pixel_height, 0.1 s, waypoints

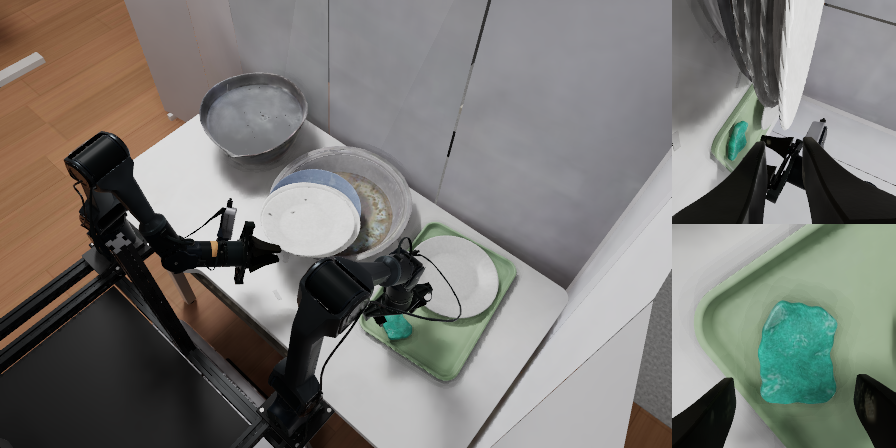R 134 1135 506, 0 100 -1, 91 0 40, 73. L -142 1049 618, 91 35 22, 25 -89 39, 21. Camera 1198, 0 83 55, 100 0 0

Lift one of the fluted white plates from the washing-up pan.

R395314063500500500499 L275251152501499498499
